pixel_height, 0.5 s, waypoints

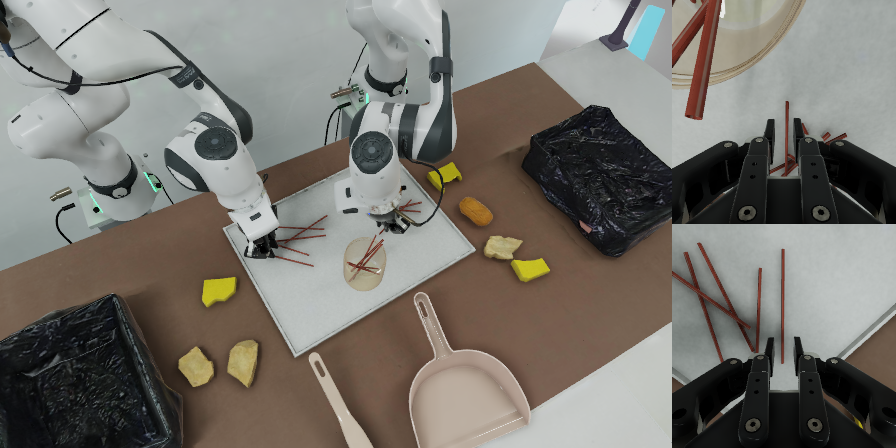R -142 919 494, 16 99 -4, -26 0 -97, 22. L 116 919 559, 16 97 19, -75 0 66, 19. Camera 961, 0 85 52, 100 0 0

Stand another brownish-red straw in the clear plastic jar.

R270249043499501500499 L383230014500500500499
